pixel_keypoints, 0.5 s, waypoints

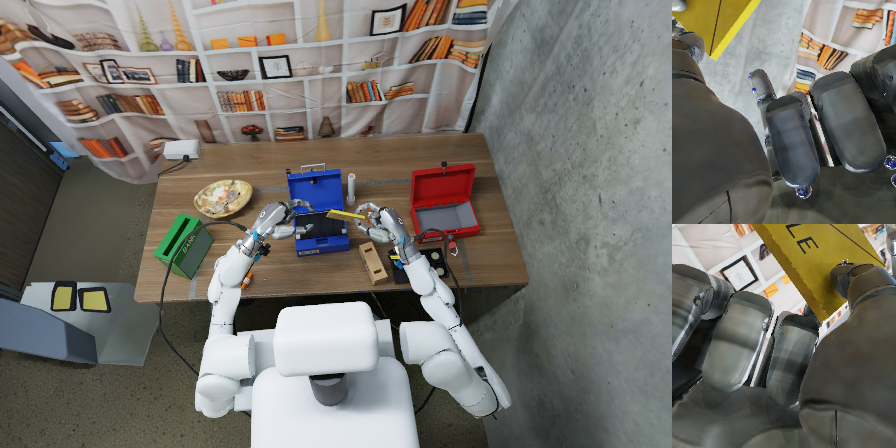R 60 -24 1148, -91 -15 38, -21 97 -13, 5, tips -49 -153 230, -49 -164 230, -27 -142 136, -6 -143 132, 16 -145 129. L -77 -18 1138, 92 5 40, -2 -98 17, 40, tips -51 144 228, -50 195 228, -21 153 127, 0 156 123, 20 157 118. Camera 1345, -1 -47 -88

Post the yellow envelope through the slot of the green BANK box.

R554497493516484493516492495t500501500m500500500 L439488495478476493478508492t500501500i500499500
